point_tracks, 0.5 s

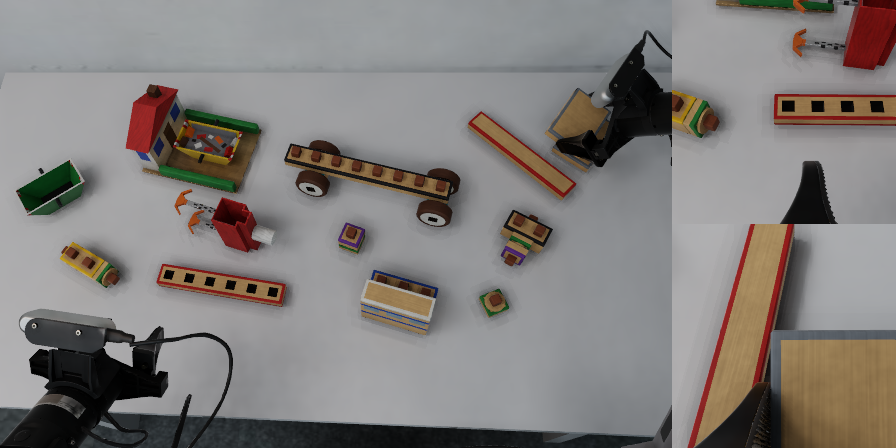R 372 -155 916, -52 -5 86, 59 -75 31, 95. L -239 128 702, 16 -41 90, 98 15 -11, 56. Camera 849, -6 -41 -91
0: (657.8, 113.6, 0.813)
1: (563.0, 148.5, 0.898)
2: (598.2, 95.8, 0.934)
10: (74.1, 404.3, 0.594)
11: (162.1, 339.7, 0.698)
12: (100.2, 328.4, 0.706)

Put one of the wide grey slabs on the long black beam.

0: (614.2, 95.3, 0.790)
1: (529.9, 129.2, 0.881)
2: (550.2, 92.3, 0.905)
10: (74.0, 404.2, 0.594)
11: (162.3, 339.8, 0.698)
12: (100.0, 328.3, 0.706)
